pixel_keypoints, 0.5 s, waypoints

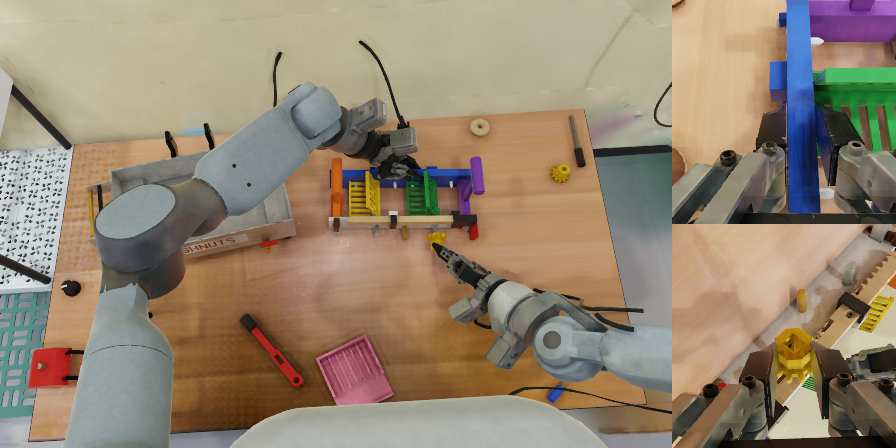R 196 46 964, -50 -47 73, -68 -31 -66, 22. L 167 -103 1033, 70 26 66, 1 92 -38, 16. Camera 965, 0 -38 -92

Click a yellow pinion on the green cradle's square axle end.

R646594523605544514599541529 L544393500583431503581418497
